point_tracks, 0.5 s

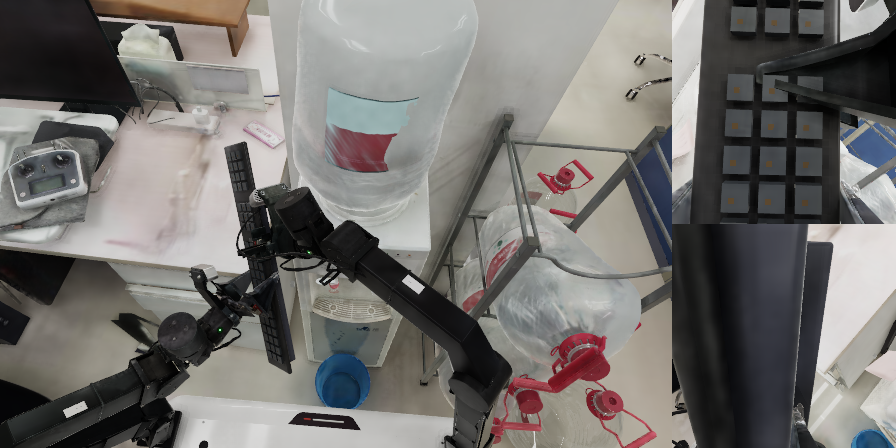R -144 30 773, -67 0 75, 73 -23 65, 28. L -142 101 783, 59 -66 46, 63 2 -78, 81. Camera 932, 1 -55 -84
0: (297.8, 242.0, 0.684)
1: (249.0, 243.1, 0.757)
2: (270.6, 236.6, 0.789)
10: (216.4, 324.7, 0.727)
11: (275.6, 279.8, 0.744)
12: (249.6, 273.4, 0.822)

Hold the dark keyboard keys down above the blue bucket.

0: (297.9, 242.0, 0.683)
1: (255.9, 241.2, 0.767)
2: (264.9, 238.5, 0.780)
10: (215.9, 325.4, 0.726)
11: (276.1, 280.5, 0.740)
12: (248.5, 273.7, 0.824)
